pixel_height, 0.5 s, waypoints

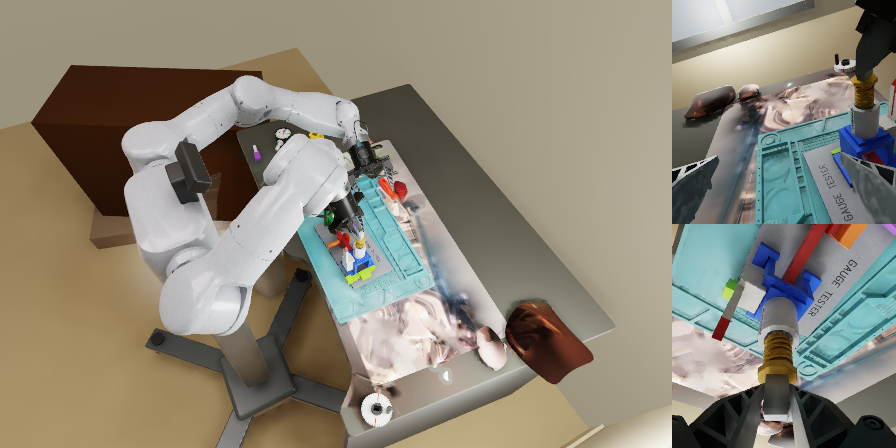R 64 941 624, 42 87 -25, 52 -1 86, 15. L 122 942 766, 38 38 -85, -92 25 -30, 82. Camera 1118, 0 82 57, 100 0 0

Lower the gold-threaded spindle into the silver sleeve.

R360237166500500500485 L378195175500500500501
